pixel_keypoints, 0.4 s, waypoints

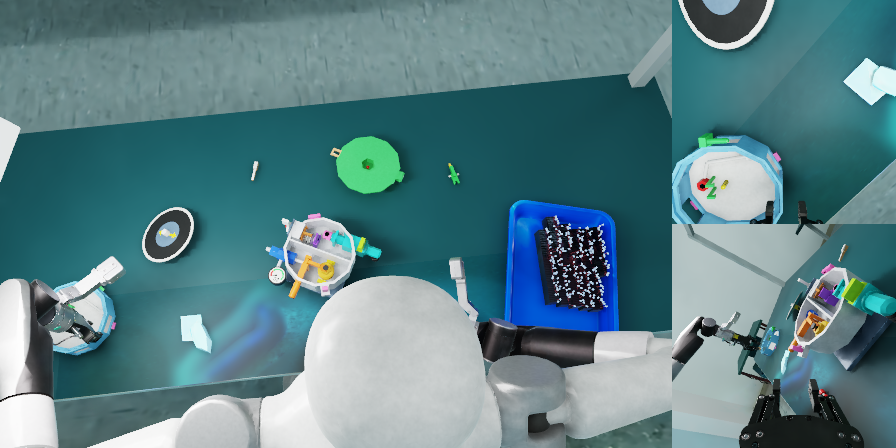R 99 175 1116, -92 -27 28, 30 -4 95, 34. L -556 241 1154, 0 36 93, 73 63 -25, 29. Camera 1260, -1 -36 -93

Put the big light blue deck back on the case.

R597645500542622497547615503 L226650510261675509246652510
